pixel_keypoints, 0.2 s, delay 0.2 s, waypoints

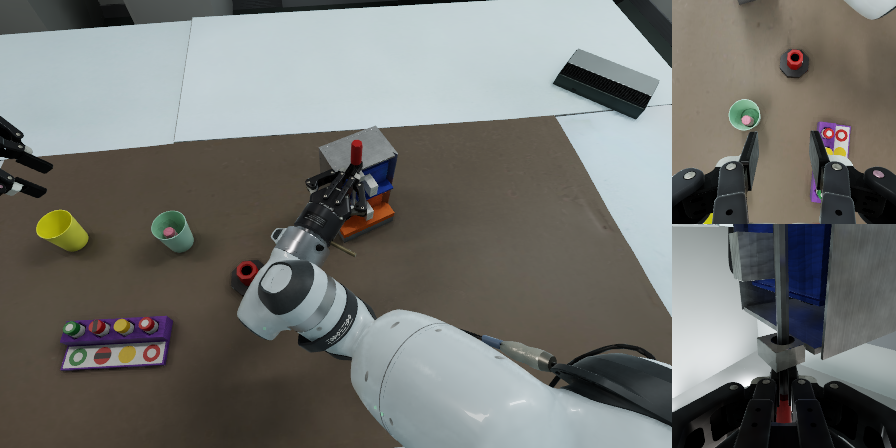R 37 -109 718, 50 -80 33, -86 -43 25, 9. L -419 -64 526, 49 37 79, 18 85 -50, 42. Camera 810, 0 -51 -86

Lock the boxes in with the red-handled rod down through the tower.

R489490499532424495507408504 L114359501199456503209409499
